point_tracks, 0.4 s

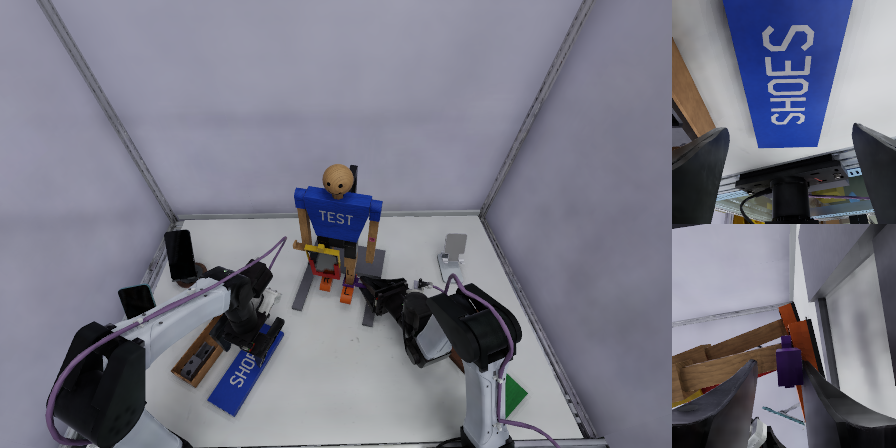R 85 169 886, -44 -54 72, -3 81 59, 34. L -222 312 758, 0 70 72, 91 29 -29, 90. Camera 836, 0 -69 -72
0: (389.5, 314.9, 0.799)
1: (366.7, 276.7, 0.870)
2: (365.0, 289.8, 0.902)
10: (233.2, 329.8, 0.672)
11: (264.1, 361.4, 0.743)
12: (226.8, 343.0, 0.774)

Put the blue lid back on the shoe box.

0: (389.5, 315.2, 0.799)
1: (367.3, 276.8, 0.871)
2: (365.6, 290.2, 0.902)
10: (233.2, 329.8, 0.672)
11: (264.2, 361.4, 0.743)
12: (226.7, 343.0, 0.774)
